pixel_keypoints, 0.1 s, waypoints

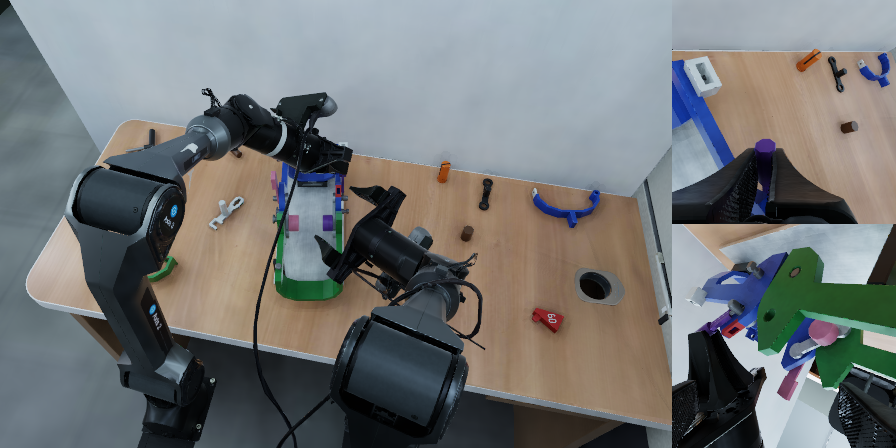R 8 -10 809, -54 -38 75, -60 80 -3, 90. L 6 -100 884, 66 21 72, 72 8 -69, 11. Camera 807, 1 -57 -82

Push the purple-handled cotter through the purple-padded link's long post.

R551538501526447501483534501 L453386501508419505499419497
